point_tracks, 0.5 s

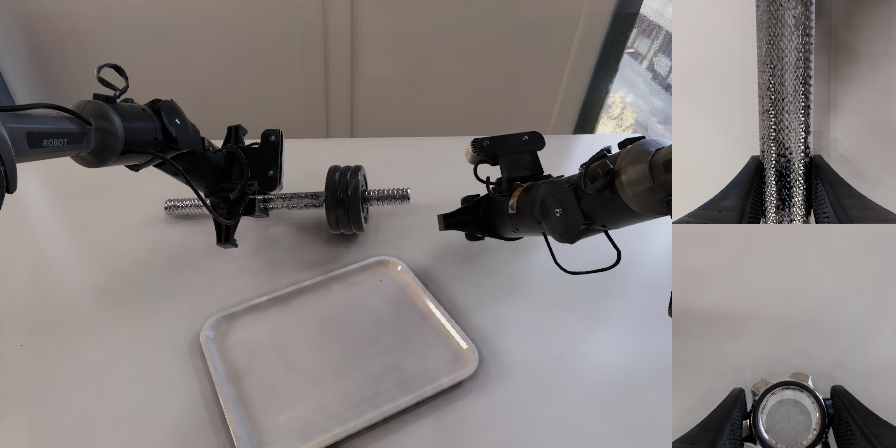R 195 -10 665, -12 4 99, 98 -13 13, 45. L -108 -30 706, 35 29 89, -3 96 -30, 25. Camera 460, -2 -77 -64
0: (527.5, 209.6, 0.546)
1: (458.8, 219.3, 0.661)
2: (505.3, 213.1, 0.669)
10: (210.9, 170.3, 0.599)
11: (258.5, 217.6, 0.700)
12: (260.7, 187.9, 0.713)

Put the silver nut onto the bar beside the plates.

0: (526.1, 204.4, 0.545)
1: (463.5, 213.5, 0.661)
2: (499.5, 212.8, 0.667)
10: (210.2, 169.6, 0.600)
11: (258.5, 207.9, 0.704)
12: (259.4, 194.5, 0.710)
